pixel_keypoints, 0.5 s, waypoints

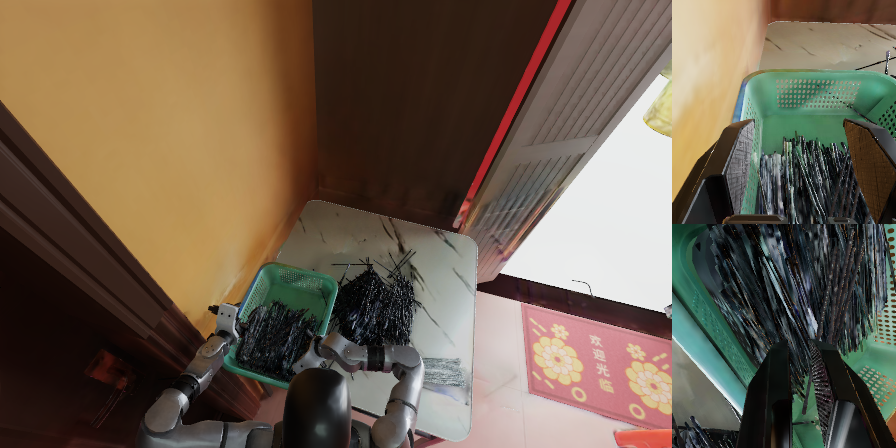R -96 376 939, -55 34 76, -62 -78 -10, 10. L -256 240 906, 27 -46 85, 96 22 -18, 49. Camera 1102, 1 -64 -77

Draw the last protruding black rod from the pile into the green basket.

R517715467497716475492708476 L388672500424630499400619501
